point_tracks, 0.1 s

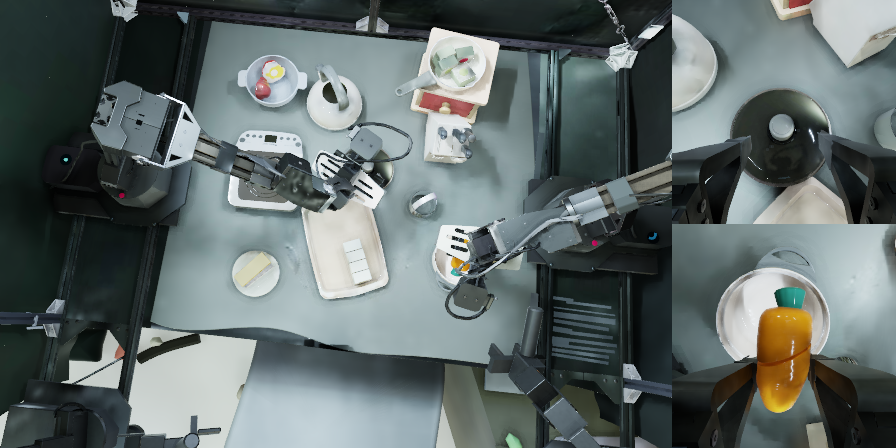R 254 48 956, -1 15 99, -96 -28 4, 32. L 58 -117 1034, 39 -33 86, 81 56 -15, 57. Camera 1056, 1 -20 -98
0: (484.2, 241.6, 0.837)
1: (478.1, 252.2, 0.955)
2: (452.7, 244.7, 0.957)
10: (341.9, 183.9, 0.931)
11: (378.3, 179.1, 1.028)
12: (348.3, 159.3, 1.040)

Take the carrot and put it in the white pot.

0: (485.0, 242.7, 0.840)
1: (476.8, 252.3, 0.957)
2: (457.2, 246.5, 0.959)
10: (341.8, 183.1, 0.930)
11: (378.1, 178.1, 1.028)
12: (348.0, 158.3, 1.039)
